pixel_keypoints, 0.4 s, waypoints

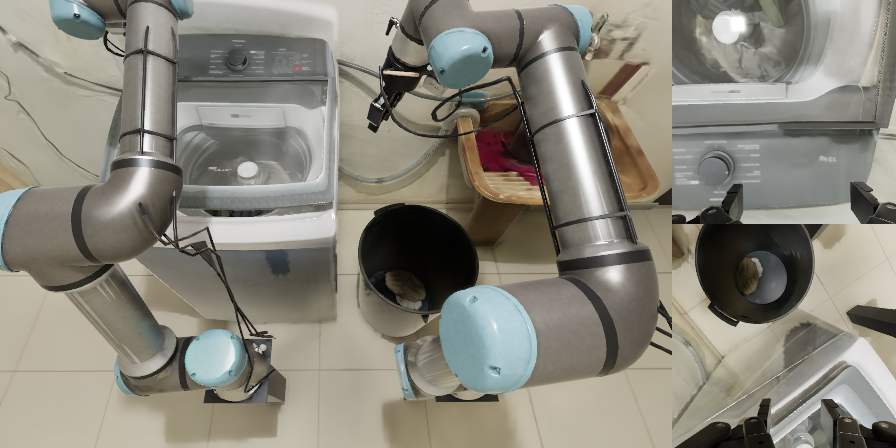R 94 -226 765, -22 44 87, -56 68 -48, 44. L -437 -467 855, 1 4 100, -100 -2 1, 87. Camera 1681, 1 -49 -87

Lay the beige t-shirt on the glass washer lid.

R563280500551333502534359498 L222150374240198392292199392
